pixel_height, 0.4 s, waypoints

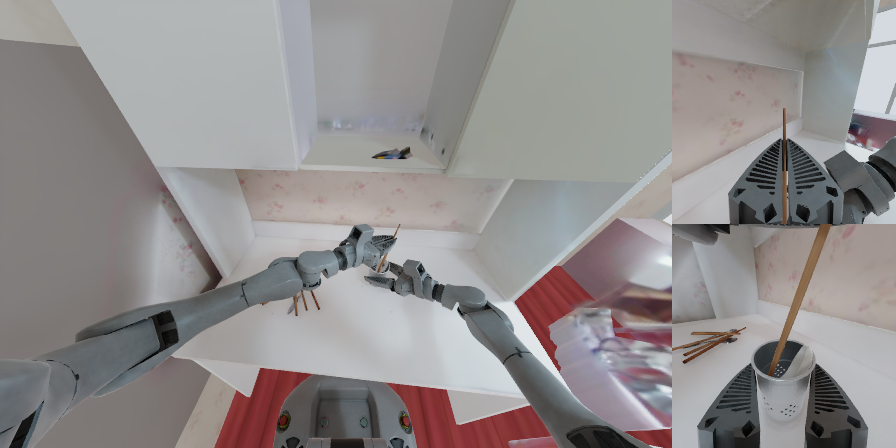R 156 643 491, -68 37 64, 68 -1 73, 101. L 198 467 490, 80 22 55, 57 -1 -82, 5. Base. Camera 699, -1 63 78, 100 1 0

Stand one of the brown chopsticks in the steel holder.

R375270056500500500495 L391245208500500500496
